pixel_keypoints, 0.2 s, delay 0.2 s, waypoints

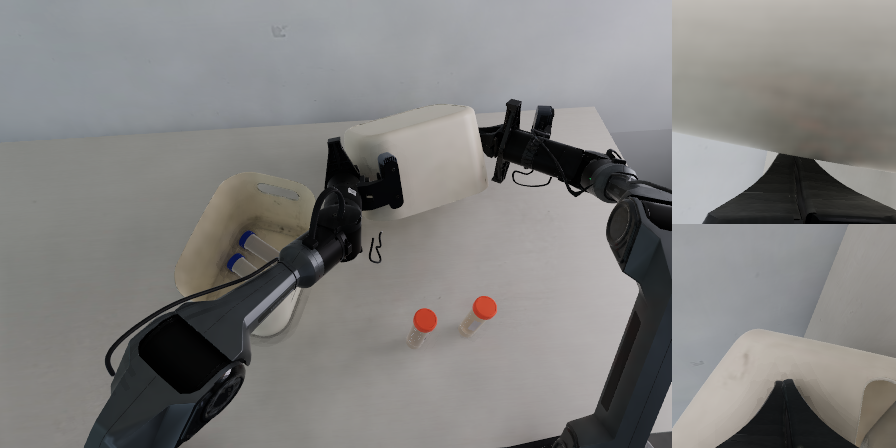R 259 -175 816, -74 -40 54, 8 74 67, 0. L 19 -96 765, 6 -49 87, 21 86 47, 0. Camera 733, 0 -52 -85

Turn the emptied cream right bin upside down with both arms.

R706418471641389482641403481 L523508487527465489526450489
